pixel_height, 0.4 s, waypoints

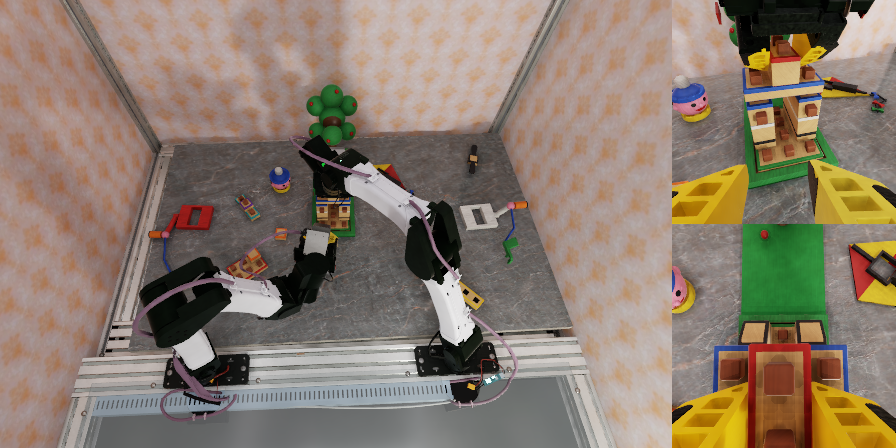R -5 812 610, -2 86 51, 100 1 2, 31. L -35 832 470, 18 23 96, 98 0 -19, 37. Camera 956, 0 85 52, 100 0 0

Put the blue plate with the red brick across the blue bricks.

R333196102494501497469 L322236123500500500499
